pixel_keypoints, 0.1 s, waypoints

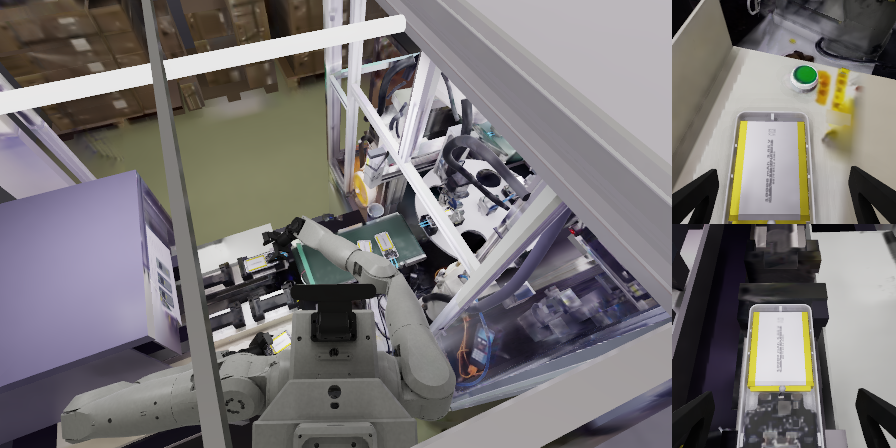R -304 127 1493, -74 56 36, -35 -79 50, 89. L -246 496 1367, 65 -3 76, 56 69 -46, 80. Camera 1599, 0 -54 -84

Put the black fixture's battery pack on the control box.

R451521500436560498430526502 L416692495447695495434661498
